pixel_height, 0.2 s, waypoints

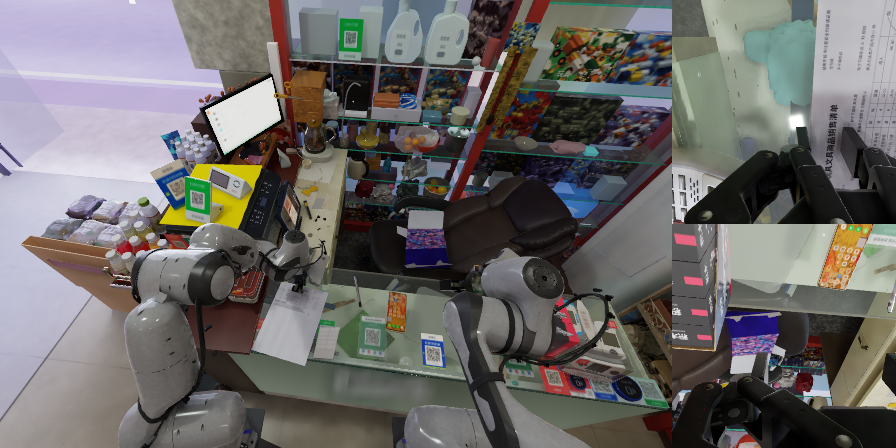R 356 736 399, 1 90 44, -100 -1 3, 89. L -136 1104 597, -1 100 -1, -27 -2 -96, 33. Camera 1117, 1 76 65, 100 -1 0

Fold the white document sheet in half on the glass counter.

L303287014502499498468
